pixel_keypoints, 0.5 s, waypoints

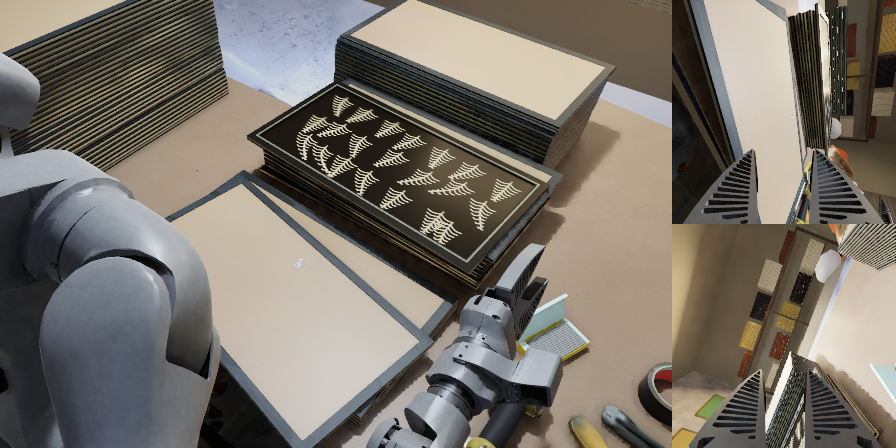R 282 63 786, 60 -58 55, 27 79 55, 53. L -279 119 968, 80 -3 60, 38 -74 -55, 71. Camera 921, 0 -68 -73

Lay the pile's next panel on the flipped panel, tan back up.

R662653500697535499700597502 L263635514340596514331645509
